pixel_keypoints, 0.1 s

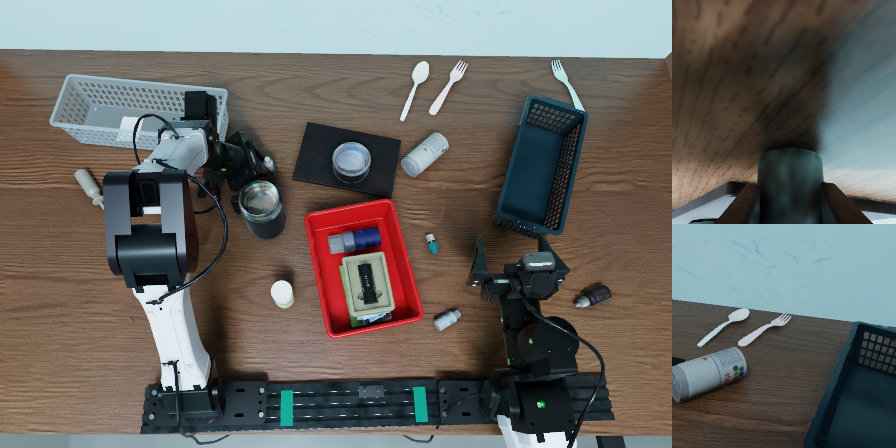R 281 30 746, 1 -92 40, 100 -2 -9, 92. L -147 -114 967, 55 9 83, -35 -88 32, 22. Camera 891, 2 -36 -93

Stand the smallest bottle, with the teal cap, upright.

R684638500638528500709526500 L387401500428408499433429501
